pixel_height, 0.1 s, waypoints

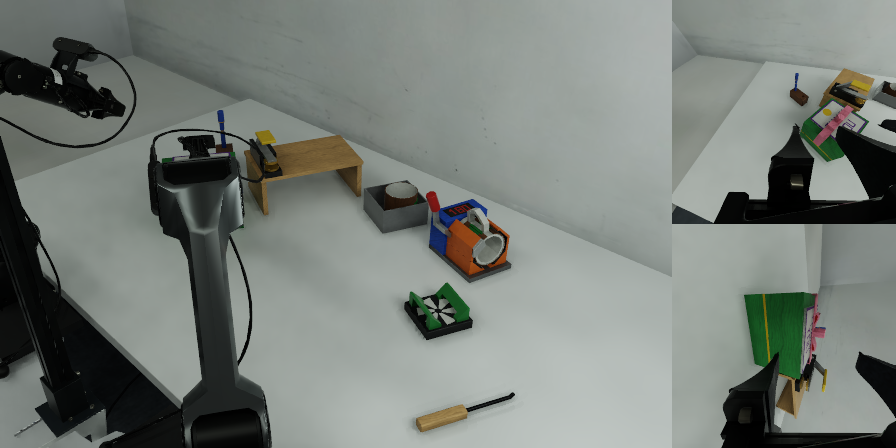R -250 595 1084, -17 43 89, -7 -90 43, 99. L -424 480 1150, 40 57 72, 86 3 -50, 49. Camera 738, 0 54 84, 100 1 0

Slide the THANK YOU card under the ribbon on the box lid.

R204183148498499499499 L108105259500500500501
